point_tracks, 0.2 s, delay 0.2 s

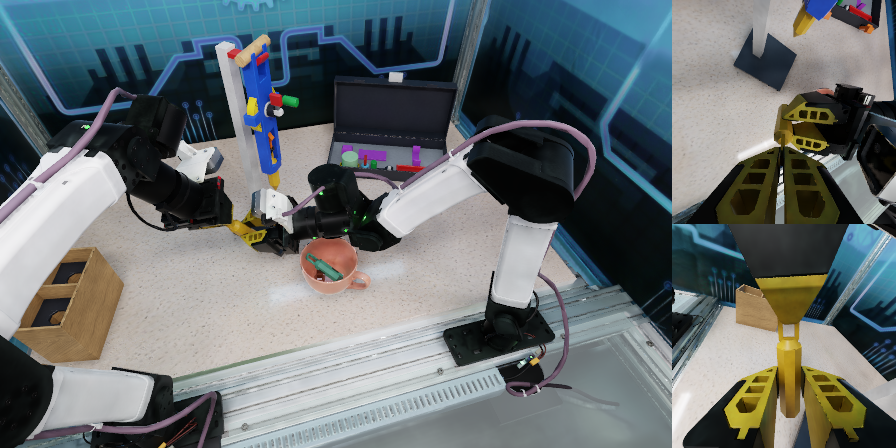R -159 12 689, -98 12 19, -4 -93 37, 22. L -188 -8 637, 34 32 88, 94 -16 -31, 4. Camera 694, 0 -66 -75
0: (311.9, 222.8, 0.667)
1: (247.6, 241.6, 0.681)
2: (248.6, 220.0, 0.697)
10: (172.0, 191.4, 0.531)
11: (230.0, 218.2, 0.634)
12: (217.9, 220.6, 0.641)

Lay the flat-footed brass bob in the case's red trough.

0: (311.8, 223.8, 0.667)
1: (247.8, 237.0, 0.686)
2: (248.3, 226.7, 0.693)
10: (172.1, 191.1, 0.532)
11: (232.6, 217.5, 0.633)
12: (215.2, 220.9, 0.643)
